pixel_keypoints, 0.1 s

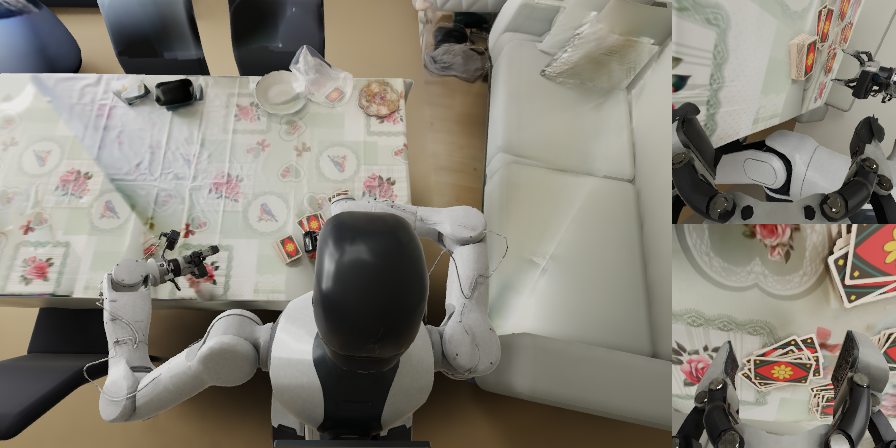R 6 62 1231, -10 36 93, -19 -92 33, 88. L -392 111 1143, 72 -16 68, 51 -54 -67, 120. Camera 1228, 0 -35 -94

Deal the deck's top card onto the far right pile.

R485511498487548500479510496 L340565500386534497372567503
